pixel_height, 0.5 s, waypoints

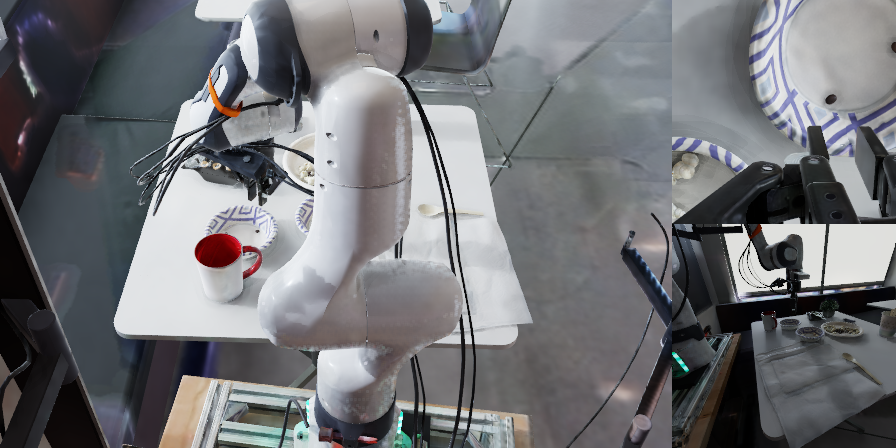R -144 951 1047, -2 100 -1, -86 -1 51, 22. Camera 1063, 1 70 71, 100 -1 0

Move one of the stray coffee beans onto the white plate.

R255230012500515498501
